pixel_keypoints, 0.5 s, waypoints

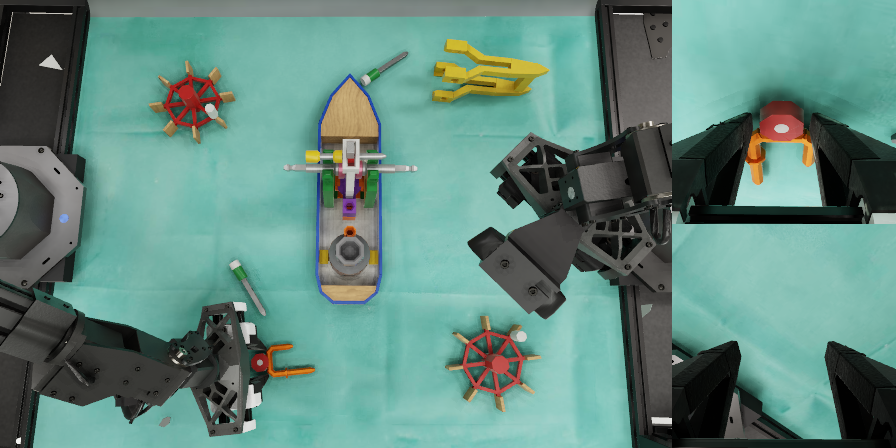R 225 -4 527, 3 18 98, -69 -71 15, 46. L -109 191 647, 27 23 93, -13 -95 27, 33. Camera 687, -1 -19 -98

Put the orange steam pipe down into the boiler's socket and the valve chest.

R752457505720523504679466503 L376716500420691495422725504
